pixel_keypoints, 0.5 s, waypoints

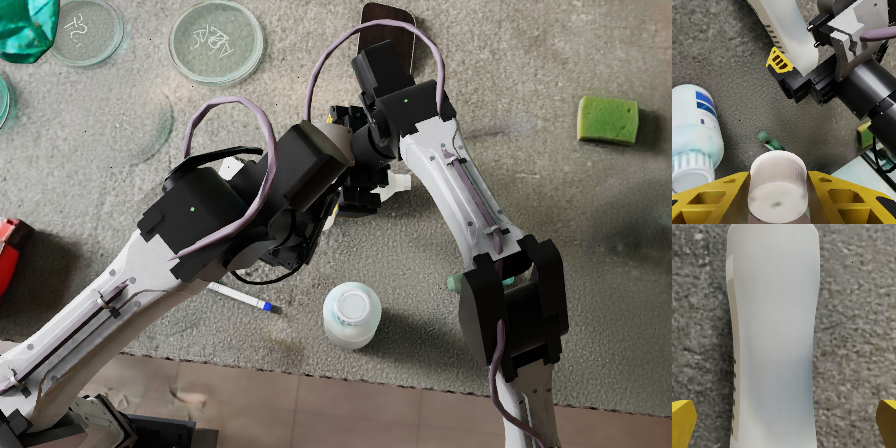R 1 -76 1026, -48 25 84, -7 -97 24, 92. L -24 -8 815, 30 -3 95, 40 -90 -16, 28. Camera 1049, 0 -27 -96

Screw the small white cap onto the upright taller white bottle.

R527402545489501539484388542 L437493500485469501472509499
